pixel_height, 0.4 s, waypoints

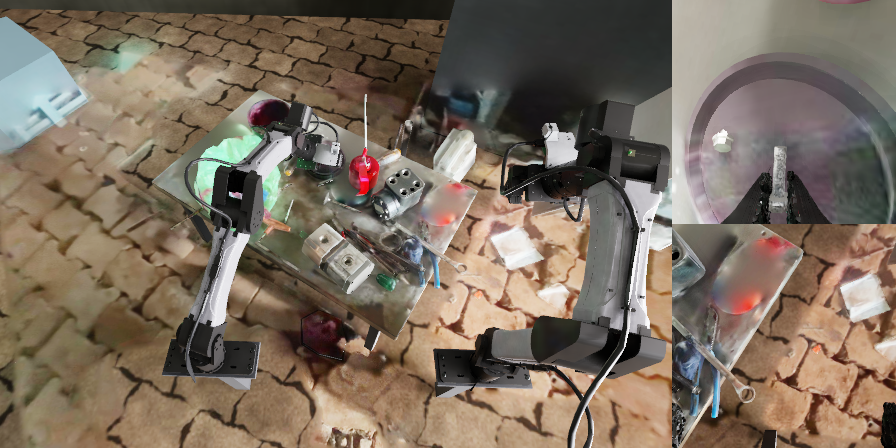R 389 571 435, 2 88 48, 100 0 -2, 94. L -32 848 763, 46 80 38, -20 51 -83, 11. Camera 876, 1 85 53, 100 -1 0

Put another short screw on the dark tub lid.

R531191305 L324155040506499498515
